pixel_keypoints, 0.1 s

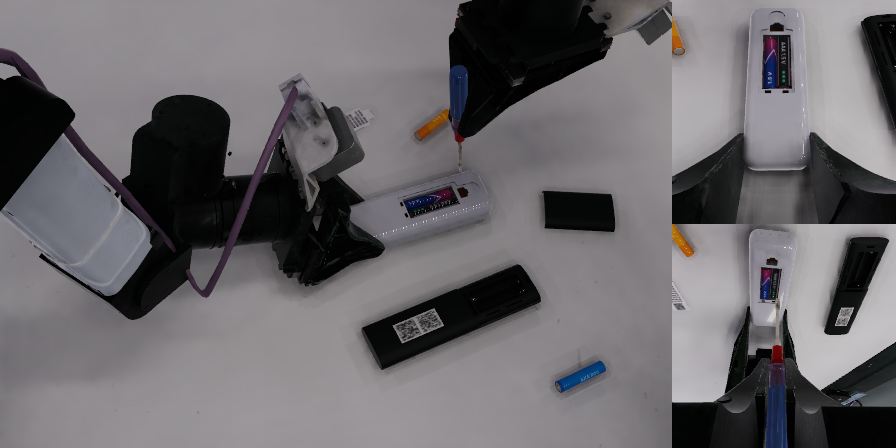R 109 -88 713, -4 58 81, 41 75 -52, 13. L 25 -2 803, 92 -10 39, 31 79 -52, 46. Camera 696, 0 -53 -85

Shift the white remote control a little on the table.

R666158500631322495643348505 L401517501539537505516457501
